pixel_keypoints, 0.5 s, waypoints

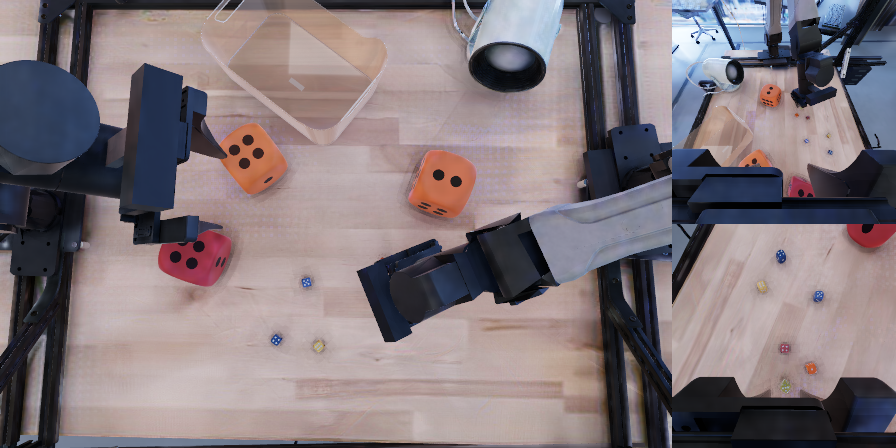R 124 85 662, -39 27 88, -37 -92 12, 44. L -129 -35 451, 73 10 67, -3 99 -12, 74. Camera 695, -1 -12 -99

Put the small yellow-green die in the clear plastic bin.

R626562517584612514568555514 L261481463376585487392452487
